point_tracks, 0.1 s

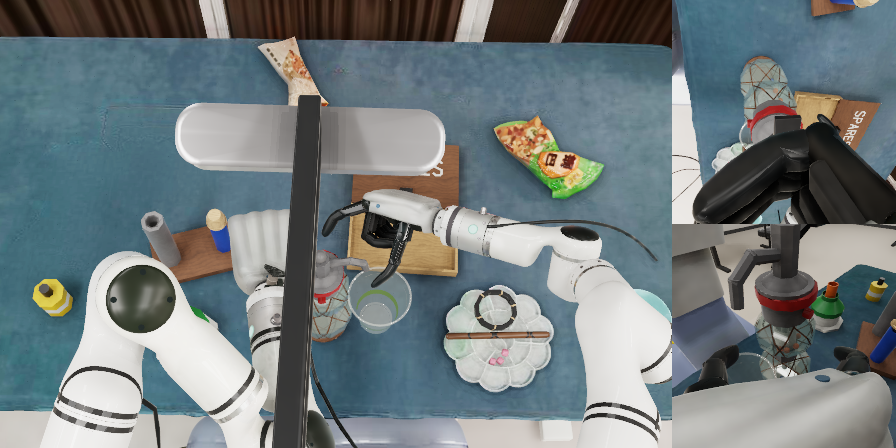R 24 50 1125, -67 73 13, -67 -67 31, 97, tips -2 75 139, -10 161 145, -18 70 92, -34 75 80, -51 77 69. L -59 44 990, 24 19 95, -13 -97 23, 37, tips -1 95 122, 17 128 147, 20 69 88, 37 74 78, 53 77 69. Camera 1209, 0 -42 -91
0: (409.2, 197.9, 1.109)
1: (380.3, 286.7, 1.107)
2: (325.9, 231.4, 1.143)
3: (-0.002, 0.075, 0.139)
4: (-0.010, 0.161, 0.145)
5: (-0.018, 0.070, 0.092)
6: (-0.034, 0.075, 0.080)
7: (-0.051, 0.077, 0.069)
10: (258.3, 242.9, 0.876)
11: (287.4, 236.9, 0.997)
12: (292.6, 280.6, 0.984)
13: (-0.001, 0.095, 0.122)
14: (0.017, 0.128, 0.147)
15: (0.020, 0.069, 0.088)
16: (0.037, 0.074, 0.078)
17: (0.053, 0.077, 0.069)

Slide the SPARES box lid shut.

0: (416.7, 196.9, 1.104)
1: (385.3, 285.9, 1.110)
2: (330.3, 223.9, 1.143)
3: (-0.002, 0.076, 0.139)
10: (230.2, 239.8, 0.885)
11: (261.1, 232.6, 1.007)
12: (268.2, 280.7, 0.991)
13: (-0.001, 0.095, 0.121)
14: (0.017, 0.128, 0.146)
